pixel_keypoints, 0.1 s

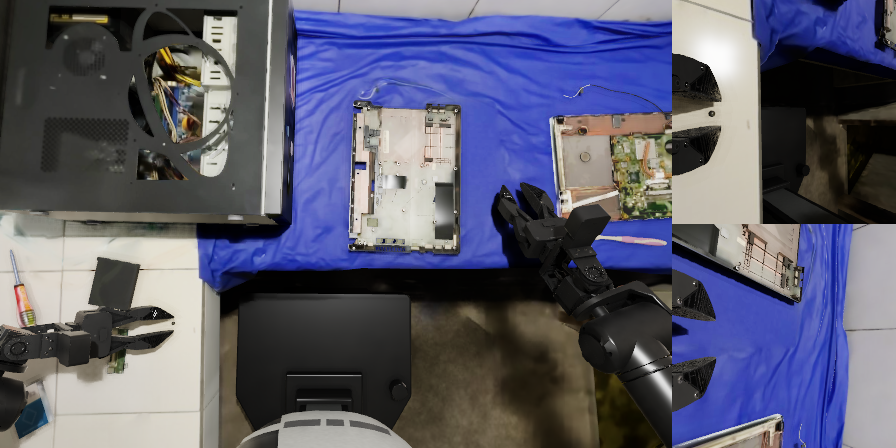R 374 -75 805, -12 -73 67, 99 -13 4, 36. L -352 211 803, 69 8 72, -2 100 -8, 24. Camera 843, 3 -8 -100

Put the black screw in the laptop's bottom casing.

R704510500662449500690444500 L271660505334667505335631505
